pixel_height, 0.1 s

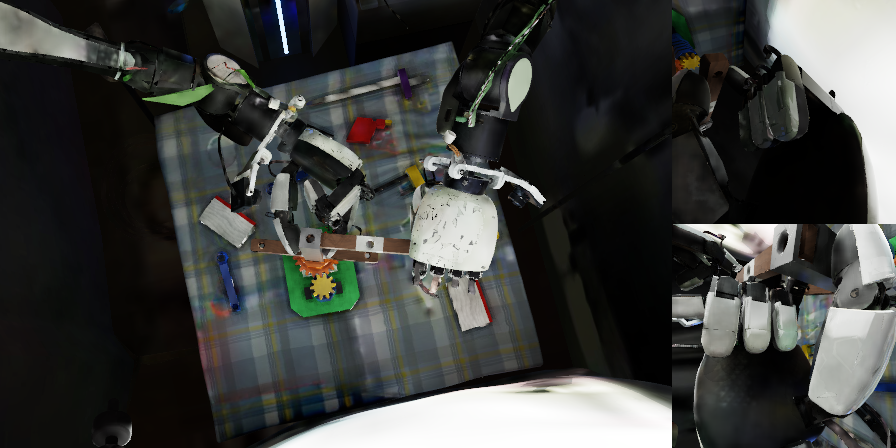R -32 947 161, -7 66 -75, -99 2 11, 24, tips 39 99 71, 40 48 77, 22 77 8, 37 76 -6, 51 75 -20. L 106 907 154, -61 79 -6, 1 -7 -100, 16, tips 45 -89 66, 42 -45 68, 27 -70 9, 41 -69 -5, 55 -66 -17. Camera 1104, 0 98 20, 100 0 0

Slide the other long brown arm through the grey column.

R311247157500500500485t500500500i500500500 L412245198500502502484t500500500
